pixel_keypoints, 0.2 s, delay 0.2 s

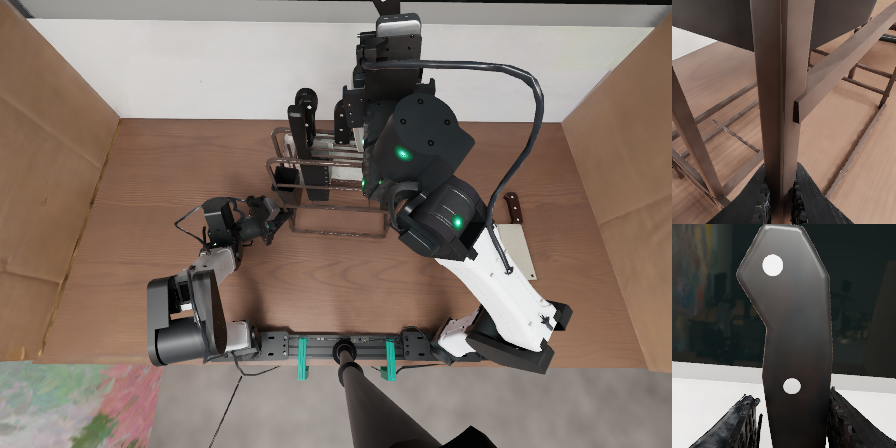R 65 -221 388, 3 -96 28, 99 -1 -15, 29. L -128 -31 826, 81 -38 45, 54 78 -31, 11. Camera 895, 1 -38 -93

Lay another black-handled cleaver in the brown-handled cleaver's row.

R633367437615240444631239458 L411510503455489505451479501
